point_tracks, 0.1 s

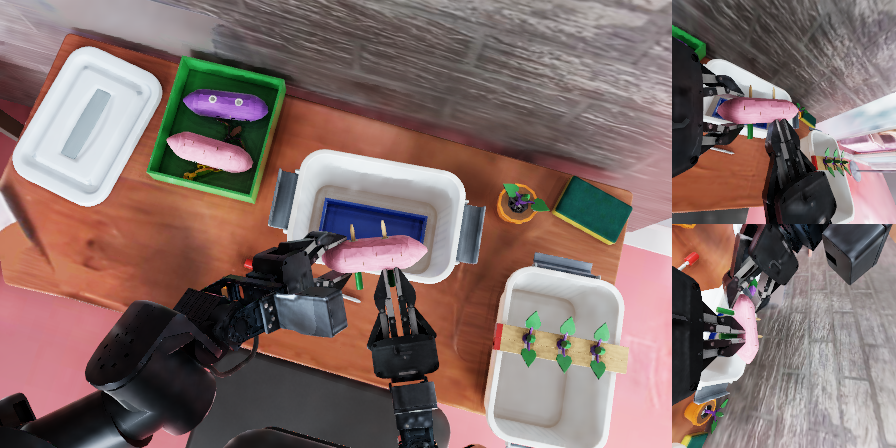R 72 74 856, -14 -96 23, 99 -15 -4, 9. L -1 44 877, 64 -29 71, 14 96 26, 42. Camera 1049, 0 -17 -99
0: (407.1, 374.9, 0.828)
1: (380.7, 282.4, 0.857)
2: (402.8, 279.1, 0.856)
10: (270.9, 289.8, 0.792)
11: (338.7, 279.1, 0.885)
12: (332.2, 235.2, 0.869)

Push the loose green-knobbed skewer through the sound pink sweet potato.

0: (407.6, 372.1, 0.826)
1: (385.3, 278.7, 0.853)
2: (400.6, 276.5, 0.853)
10: (271.5, 291.1, 0.792)
11: (337.2, 266.4, 0.880)
12: (335.1, 252.2, 0.875)
